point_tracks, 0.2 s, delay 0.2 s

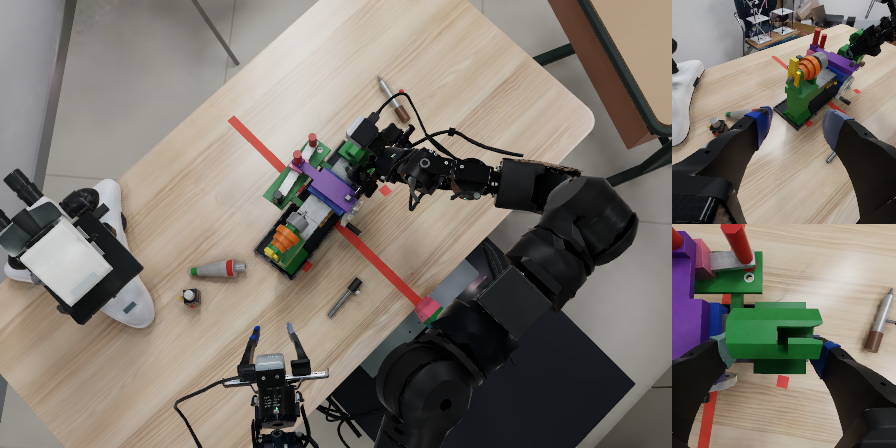R 43 -127 1347, -49 -21 84, 62 -77 17, 58. L -102 169 1176, -8 -88 47, 100 -8 2, 44. Camera 1402, 0 -23 -97
0: (395.8, 164.3, 1.246)
1: (346.4, 171.1, 1.340)
2: (372.1, 139.7, 1.354)
10: (276.5, 401.9, 1.120)
11: (293.0, 326.5, 1.177)
12: (253.4, 330.0, 1.176)

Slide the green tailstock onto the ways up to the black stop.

0: (396.3, 164.3, 1.245)
1: (343.9, 174.9, 1.338)
2: (375.2, 136.4, 1.354)
10: (276.4, 401.8, 1.120)
11: (292.9, 326.4, 1.177)
12: (253.4, 329.8, 1.175)
